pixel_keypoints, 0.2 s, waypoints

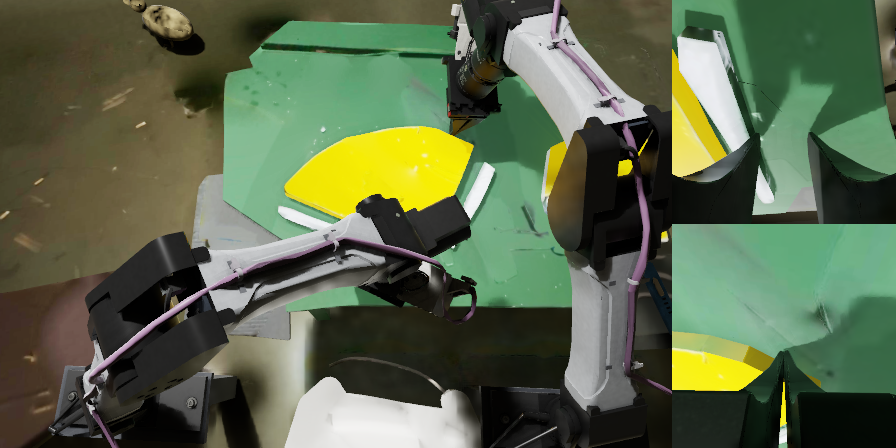R 197 -164 796, -13 18 98, 99 1 13, 0. L 36 57 738, 4 21 98, -43 89 -18, 35. Camera 739, -4 -28 -96

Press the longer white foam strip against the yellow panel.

R643319515608365512620366512 L523533518515578514531528515
